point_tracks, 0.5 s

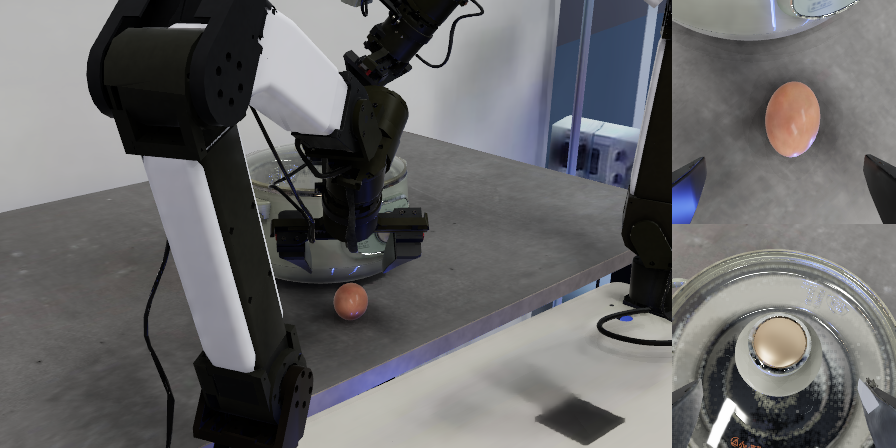R 21 -167 1083, -60 65 48, 35 -32 88, 79. L 13 47 929, -2 57 82, 100 -1 4, 80. Camera 457, 0 -94 -35
0: (409.8, 28.6, 1.026)
1: (338.7, 104.8, 1.039)
2: (363.7, 90.7, 1.126)
10: (351.8, 202.7, 0.831)
11: (391.6, 265.3, 0.931)
12: (303.2, 266.0, 0.927)

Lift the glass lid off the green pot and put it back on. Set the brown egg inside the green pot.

0: (401.1, 38.6, 1.033)
1: (331.6, 114.0, 1.049)
2: (355.7, 100.1, 1.132)
10: (351.0, 212.8, 0.846)
11: (388.8, 273.7, 0.945)
12: (308.0, 273.6, 0.944)
